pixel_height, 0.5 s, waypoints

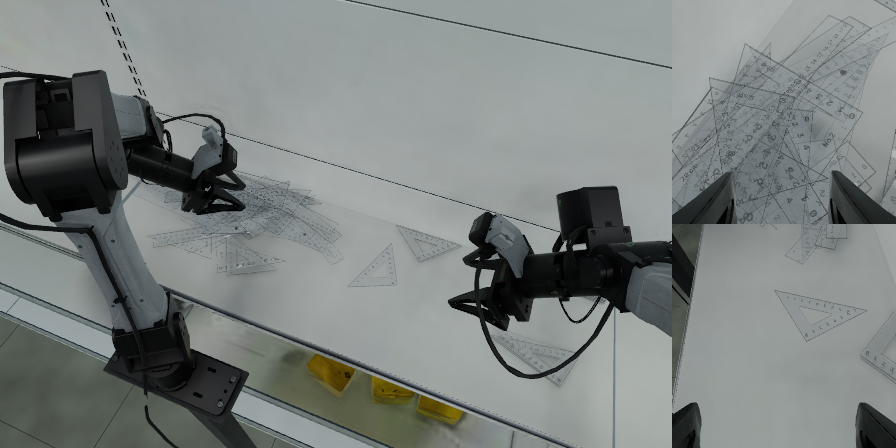R 190 598 321, -72 64 27, 41 8 91, 78. L -175 657 527, 79 61 7, 10 -2 -99, 46. Camera 725, 0 82 58, 100 0 0

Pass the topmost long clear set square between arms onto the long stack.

R443278122506481506499 L241188069504500496499
